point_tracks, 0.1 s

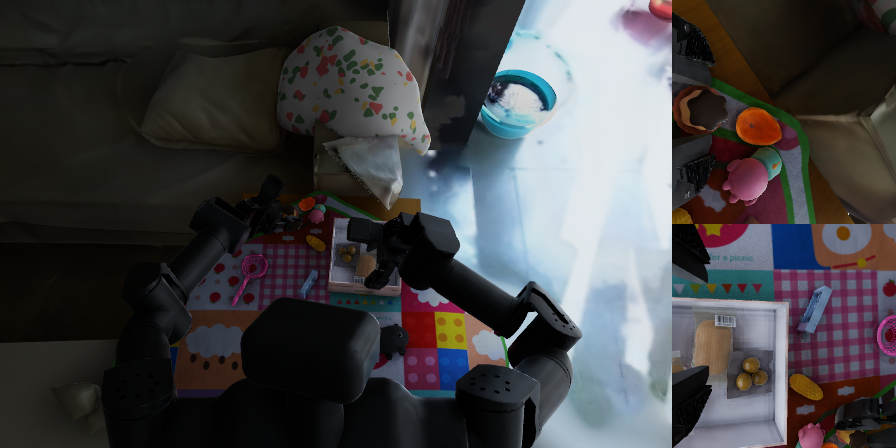R 76 105 1266, -37 38 85, 7 -90 43, 73. L -133 -31 1444, 40 -10 91, 76 59 -27, 44. Camera 1307, 1 -44 -90
0: (388.7, 249.9, 1.164)
1: (365.7, 283.8, 1.246)
2: (367.3, 248.9, 1.286)
10: (267.1, 216.8, 1.334)
11: (297.6, 219.7, 1.435)
12: (281.0, 206.6, 1.452)

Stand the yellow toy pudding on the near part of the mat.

0: (388.4, 249.8, 1.163)
1: (365.1, 283.6, 1.245)
2: (367.0, 248.6, 1.285)
10: (267.0, 215.5, 1.327)
11: (292.0, 213.8, 1.433)
12: (286.8, 209.7, 1.438)
